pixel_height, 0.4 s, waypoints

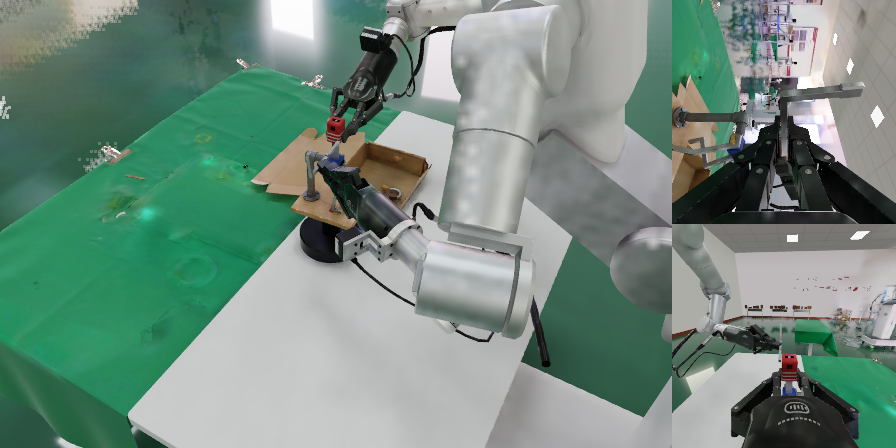R 6 722 1049, -43 33 -84, -89 0 45, 30. L -18 715 924, -56 0 83, 0 -100 -1, 7. Camera 1033, 0 68 73, 100 0 0

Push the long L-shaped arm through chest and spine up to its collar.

R337137303501499499486 L321166318500500500493
